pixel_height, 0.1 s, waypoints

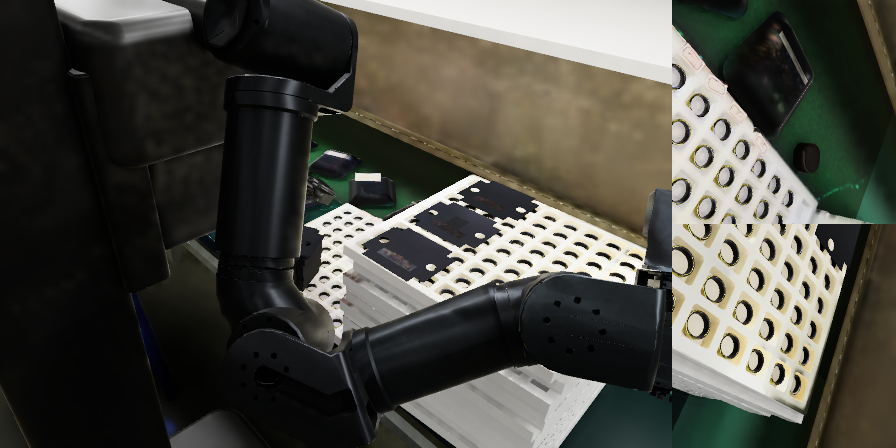R 339 445 500, 27 57 78, 94 2 -33, 107. L -21 612 1060, 82 57 -5, -6 0 -100, 7. Camera 707, 0 54 84, 100 0 0

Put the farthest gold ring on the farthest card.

L319199077499497500493
